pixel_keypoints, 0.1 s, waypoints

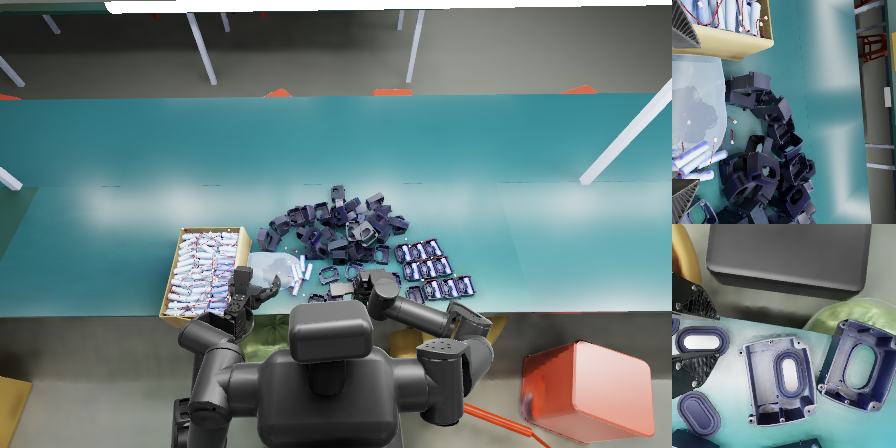R 72 297 1332, -16 54 83, -16 -84 52, 30. L -245 158 1176, 10 -42 90, 99 13 -5, 108. Camera 1317, -1 -52 -86

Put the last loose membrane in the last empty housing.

R524595480518621484516606480
